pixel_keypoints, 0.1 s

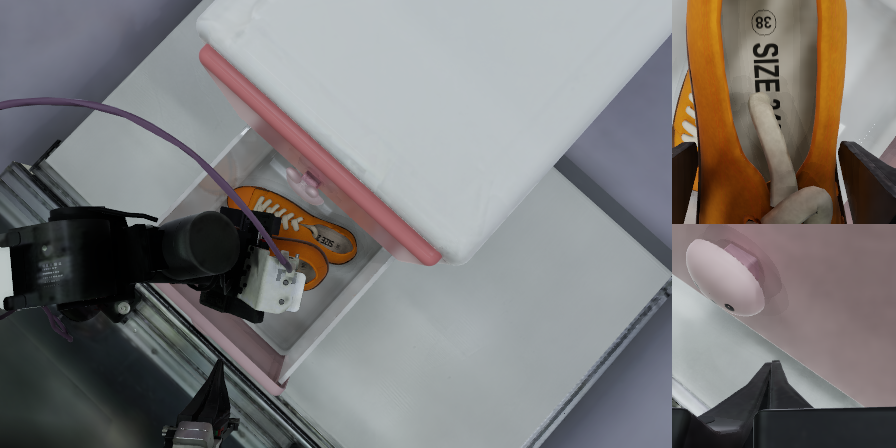R -185 225 670, 8 -97 23, 100 8 -2, 0. L -106 48 583, 60 13 79, -17 98 -3, 73. Camera 870, 0 -6 -100

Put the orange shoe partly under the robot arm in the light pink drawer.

L371556596432595581441545581
